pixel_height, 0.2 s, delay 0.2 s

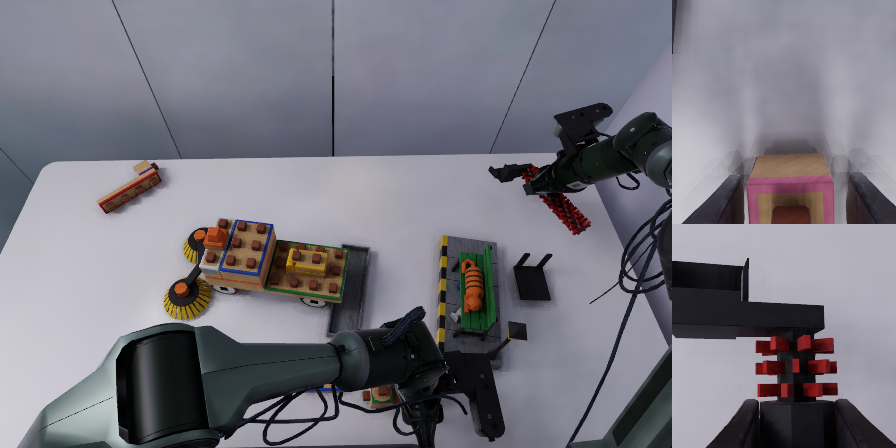R 380 608 491, -14 90 41, 93 -2 36, 31. L 131 684 141, 21 98 1, 3 0 -100, 46. Camera 704, 0 83 55, 100 0 0

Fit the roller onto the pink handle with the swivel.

R543184096500500500470 L424394021501500499499
